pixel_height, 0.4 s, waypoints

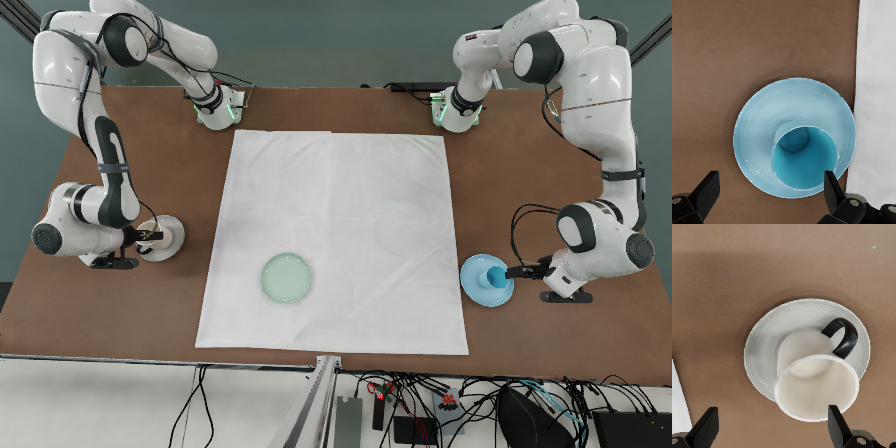R -662 923 288, -3 95 30, -100 -3 1, 89. L 560 928 144, -13 99 0, -99 -13 1, 88. Camera 1068, -2 94 33, 100 2 0

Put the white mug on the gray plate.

done
